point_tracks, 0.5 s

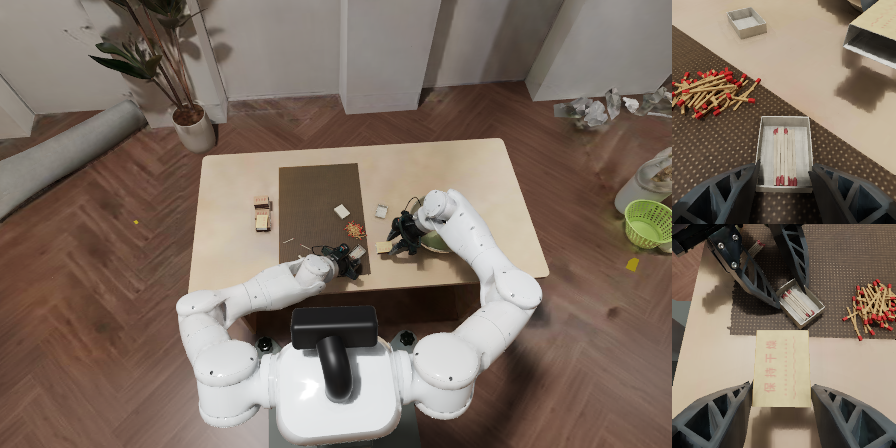R 173 74 1324, -50 46 73, -9 -87 49, 37. L 56 112 1370, 52 -14 84, 72 61 -34, 32. Camera 1262, -1 -49 -87
0: (412.9, 230.1, 1.236)
1: (390.5, 254.5, 1.310)
2: (387.9, 239.0, 1.337)
10: (333.8, 265.2, 1.269)
11: (358.2, 262.1, 1.361)
12: (346.8, 252.2, 1.379)

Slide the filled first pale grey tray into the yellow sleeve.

0: (412.8, 230.1, 1.236)
1: (390.4, 254.3, 1.310)
2: (387.9, 239.3, 1.337)
10: (333.9, 262.0, 1.246)
11: (358.1, 258.5, 1.340)
12: (347.9, 249.6, 1.355)
